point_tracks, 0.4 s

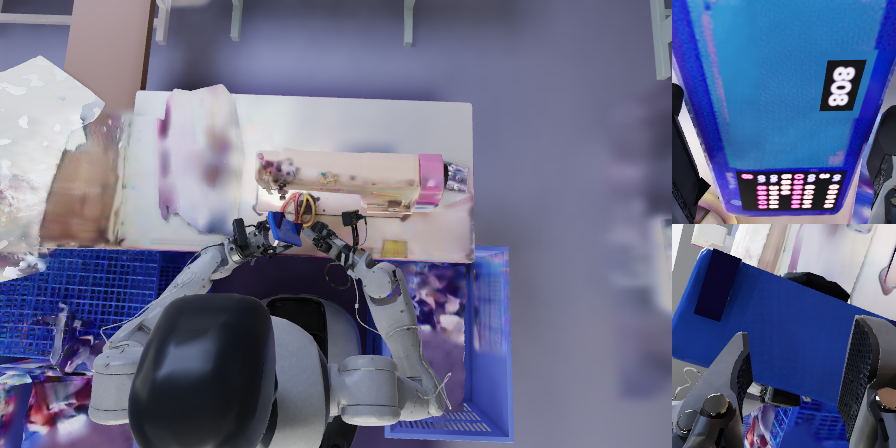R -74 15 1058, -80 -54 26, 39 -14 91, 45. L -143 21 1094, 90 -37 -21, 30 90 -30, 82. Camera 1245, 0 -14 -99
0: (343.9, 253.3, 1.027)
1: (304.0, 231.1, 1.028)
2: (314.7, 227.5, 1.088)
10: (251.2, 246.1, 1.119)
11: (291.3, 247.5, 1.078)
12: (282.0, 215.3, 1.109)

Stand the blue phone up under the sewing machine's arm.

0: (344.5, 265.1, 1.086)
1: (308.4, 241.3, 1.087)
2: (320.8, 234.3, 1.140)
10: (246.8, 253.3, 1.115)
11: (284.4, 242.1, 1.080)
12: (276.7, 222.8, 1.122)
